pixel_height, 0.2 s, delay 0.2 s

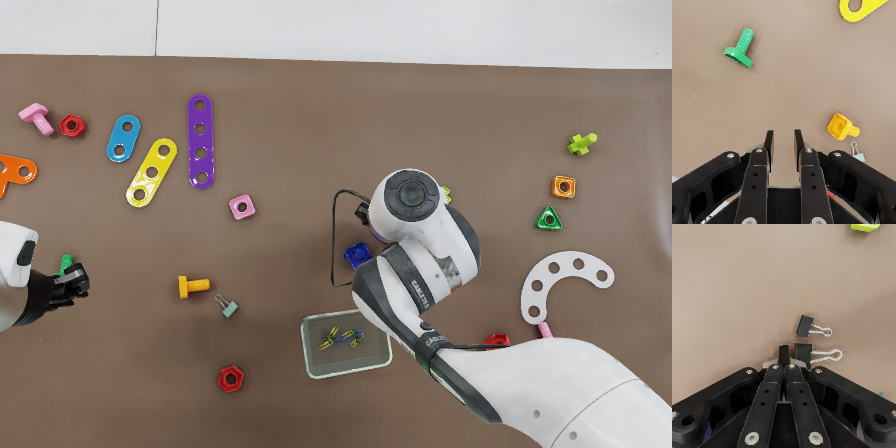R 117 869 120, 2 100 1, 84 -1 -54, 0. L -390 697 -7, 0 100 0, 85 0 52, 22. Camera 883, 3 99 15, 100 -3 0

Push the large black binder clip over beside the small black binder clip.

R401247021499521503500 L073295187500500500499
